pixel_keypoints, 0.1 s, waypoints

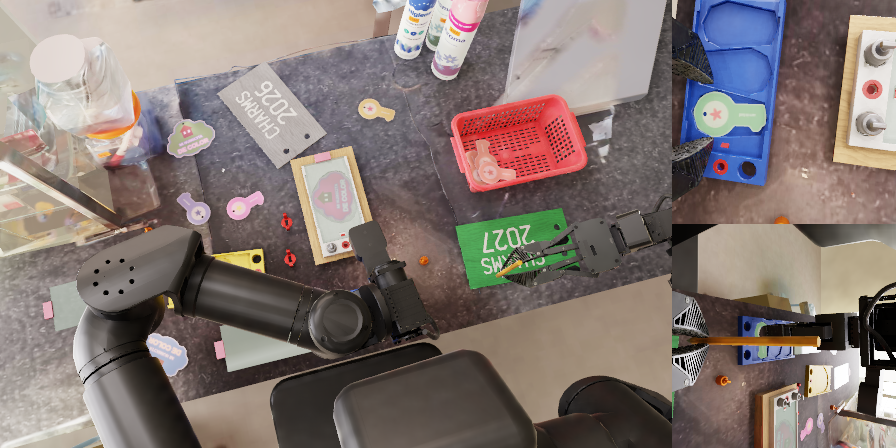R 284 80 835, -85 33 42, -24 -94 25, 6. L 83 167 896, 0 26 96, 93 -34 9, 51. Camera 931, 0 -26 -97

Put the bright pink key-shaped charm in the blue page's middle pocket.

R746539500671581501668564499 L548616453564616459521640459
